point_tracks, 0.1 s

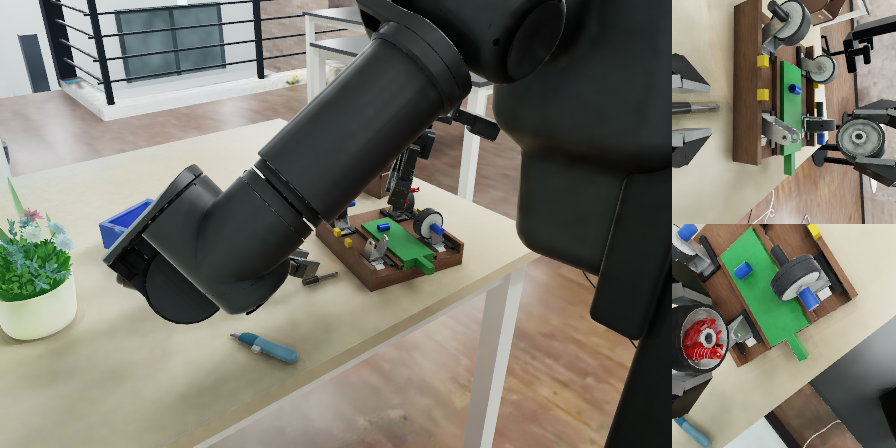R 99 -51 925, -26 90 36, -3 37 -93, 56. L -53 66 938, 77 17 62, 51 41 -75, 31. Camera 551, 0 -88 -47
0: (417.3, 125.0, 0.881)
1: (393.8, 186.9, 0.960)
2: (396.7, 201.2, 0.890)
10: (243.3, 252.9, 0.864)
11: (312.0, 269.8, 0.919)
12: (297.9, 255.8, 0.957)

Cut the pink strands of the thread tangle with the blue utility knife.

0: (419.4, 126.9, 0.883)
1: (401.2, 194.0, 0.941)
2: (394.0, 197.6, 0.911)
10: (240.2, 242.9, 0.848)
11: (307.9, 270.3, 0.899)
12: (296.0, 253.5, 0.939)
